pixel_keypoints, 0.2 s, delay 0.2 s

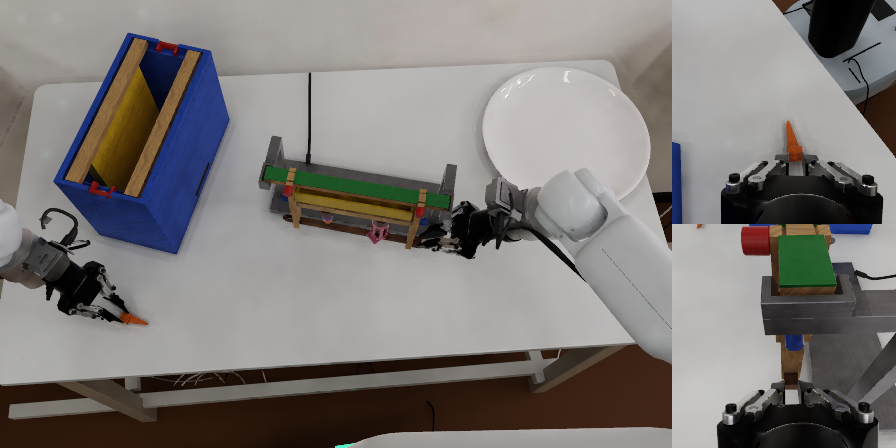R 147 30 1107, -61 20 77, 20 -90 39, 16. L -365 157 1100, 37 54 75, -46 81 -35, 17. Camera 1081, 0 -40 -91

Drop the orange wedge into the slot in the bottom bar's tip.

R639506500584534503585518497 L237583487283641491289627486
